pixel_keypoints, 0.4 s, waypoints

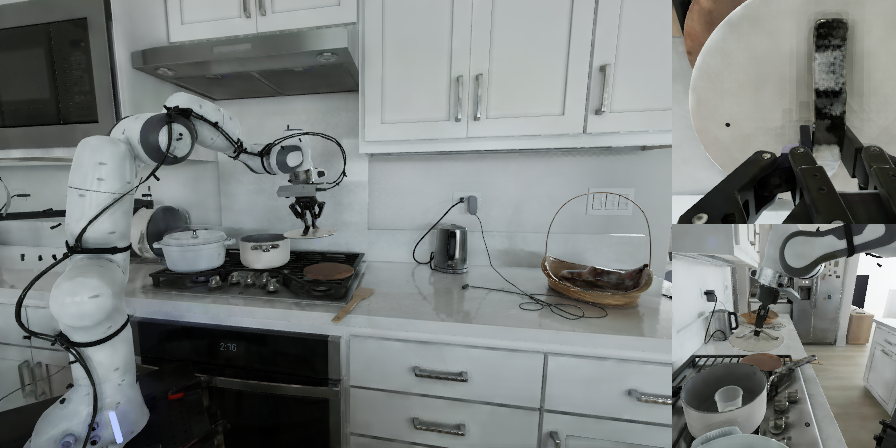R -95 5 1207, 12 92 38, -96 1 28, 22. Camera 398, -1 -99 -14

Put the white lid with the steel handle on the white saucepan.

R431451570439495569434495563
